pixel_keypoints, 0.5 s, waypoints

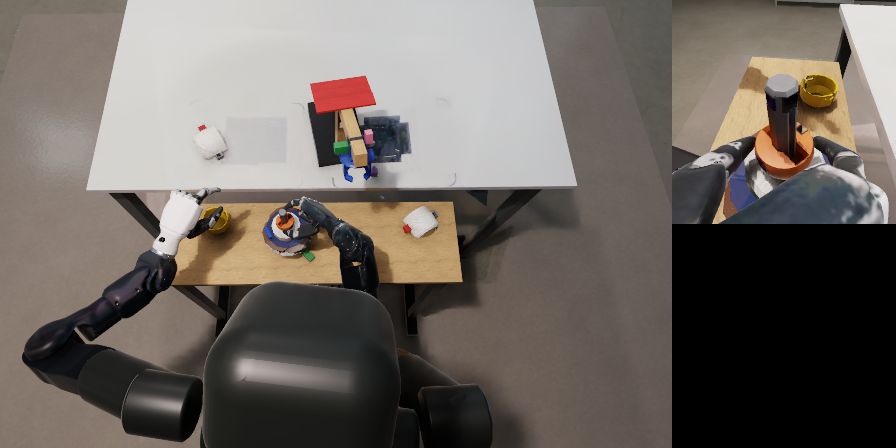R -130 -7 1125, -87 27 41, -12 -92 36, 46, tips -1 82 170, 6 146 175, -6 102 117, -26 105 118, -44 107 116. L -272 -56 1040, 64 -43 64, 3 -82 -58, 39, tips -6 76 181, -5 137 186, 9 98 122, 27 101 123, 45 104 119. Camera 1085, 0 -37 -93

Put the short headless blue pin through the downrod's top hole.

R489475500450512501448480499t500500500r500500500l500500500 L351530568391485569401525545t500500500i500500500
